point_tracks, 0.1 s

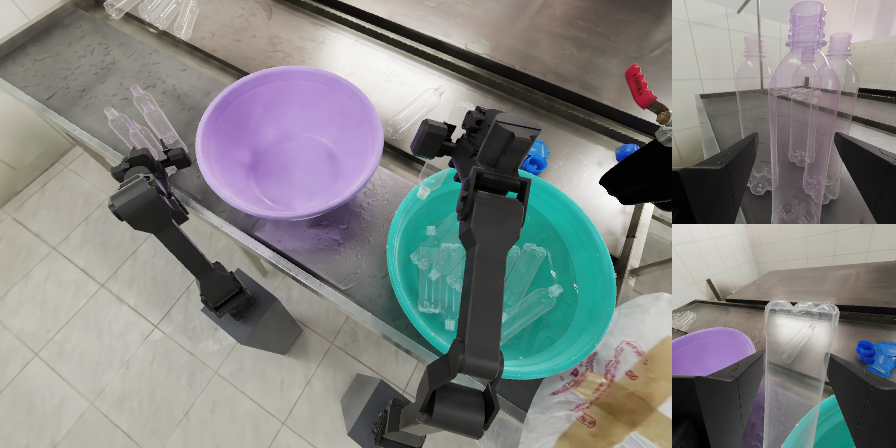R 229 -177 606, 4 -70 72, 97 20 15, 49. L -514 -212 883, -37 -85 38, 93 -34 15, 69. Camera 840, 1 -41 -91
0: (474.6, 166.4, 0.519)
1: (440.4, 125.8, 0.601)
2: (473.7, 134.7, 0.611)
10: (155.9, 181.7, 0.838)
11: (165.3, 142.0, 0.890)
12: (132.5, 151.7, 0.876)

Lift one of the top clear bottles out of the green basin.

0: (445.7, 133.0, 0.476)
1: (406.3, 76.4, 0.522)
2: (438.1, 84.4, 0.545)
10: (156.0, 181.8, 0.838)
11: (165.4, 142.0, 0.890)
12: (132.4, 151.7, 0.876)
